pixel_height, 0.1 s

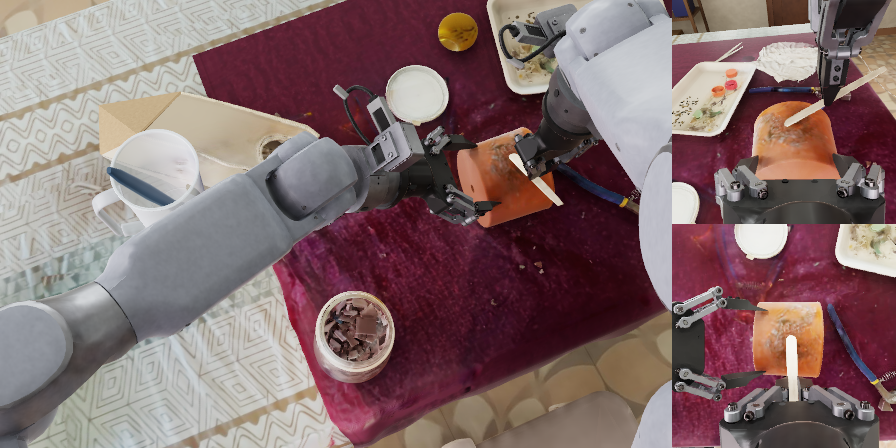R 245 911 383, 0 100 2, 93 -1 37, 10. L 195 964 405, 76 59 27, 31 2 -95, 83. Camera 1065, 0 94 33, 100 0 0

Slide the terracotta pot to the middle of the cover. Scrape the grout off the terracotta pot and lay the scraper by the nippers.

R534172152500500500490 L484184089498501501489
